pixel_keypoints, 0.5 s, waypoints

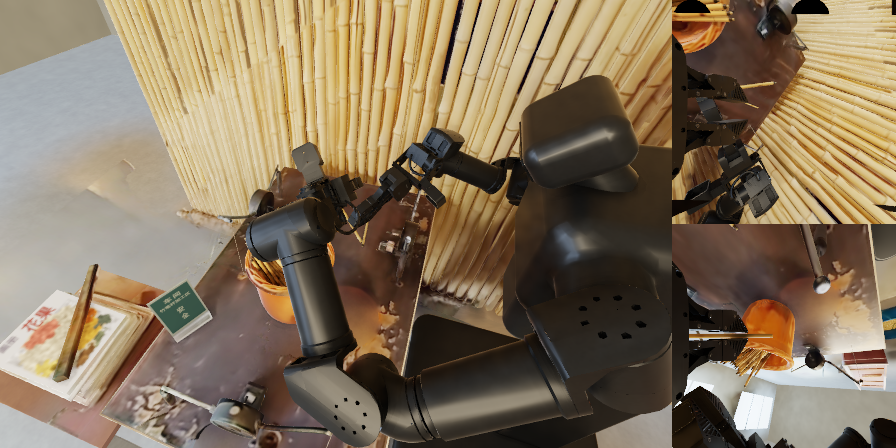R 51 -6 887, -73 68 6, -36 -31 -88, 9. L 28 -92 824, 21 -20 96, 90 -34 -27, 28. Camera 840, 0 -69 -72

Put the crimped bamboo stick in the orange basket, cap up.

R567453441530495459527492467 L501444504525433498504445504
